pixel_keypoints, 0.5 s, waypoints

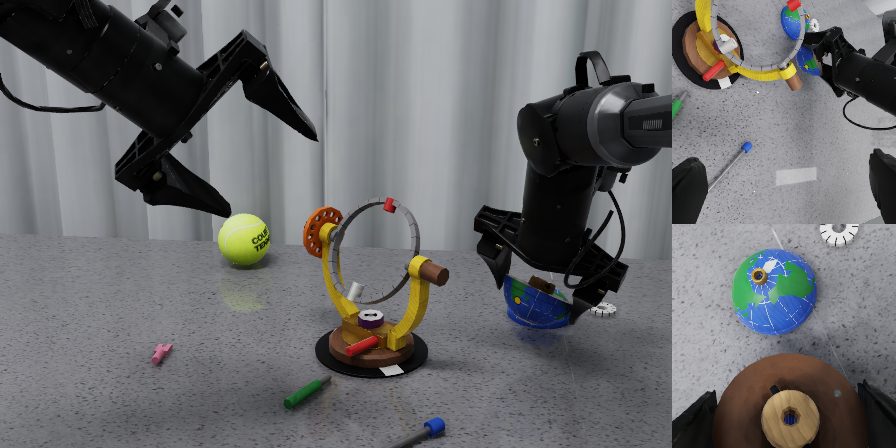R 204 67 813, 7 65 76, 82 39 -41, 73. L -61 -47 629, 67 49 55, 71 -64 -29, 87. Camera 391, 0 -95 -32

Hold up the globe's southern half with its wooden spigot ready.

R760495438717617427764663432 L335300486514336475427503476
